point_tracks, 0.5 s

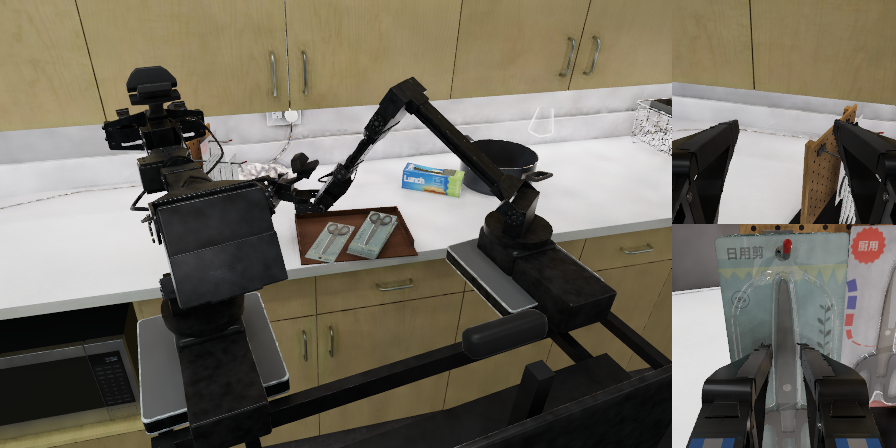R -239 -90 1205, -97 -20 13, 22 -52 83, 18. L -327 -194 847, -43 -51 74, 90 -22 37, 65. Camera 747, 0 -85 -53
0: (286.1, 197.1, 1.190)
1: (236.8, 191.2, 1.189)
2: (242.7, 184.1, 1.221)
10: (159.8, 139.1, 0.758)
11: (173.7, 109.3, 0.863)
12: (122.6, 116.0, 0.832)

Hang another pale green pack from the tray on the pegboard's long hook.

0: (279.0, 196.2, 1.193)
1: (230.3, 189.6, 1.195)
2: (235.4, 183.7, 1.222)
10: (159.8, 139.0, 0.758)
11: (173.7, 109.3, 0.863)
12: (122.7, 116.0, 0.832)
